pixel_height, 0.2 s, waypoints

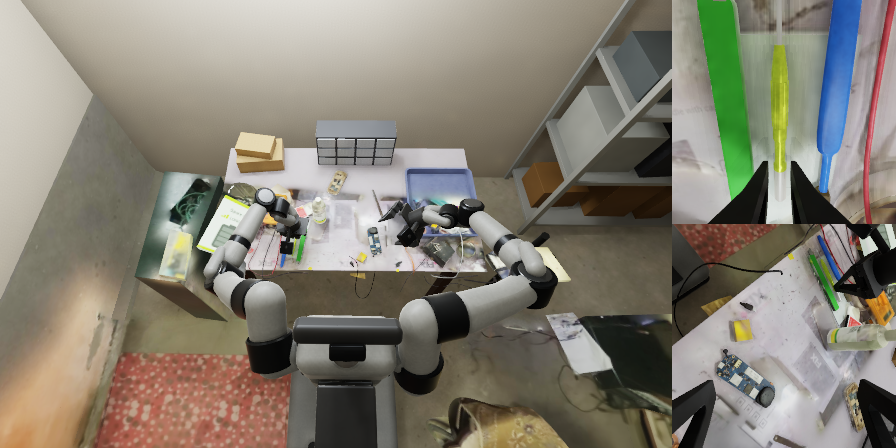R 156 1012 505, -71 70 -3, -58 -57 58, 89. L -161 1180 571, 1 100 0, -99 1 15, 13. Camera 1205, -1 89 46, 100 1 0

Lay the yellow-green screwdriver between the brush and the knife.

R390231193500500500501 L296236025500500500508
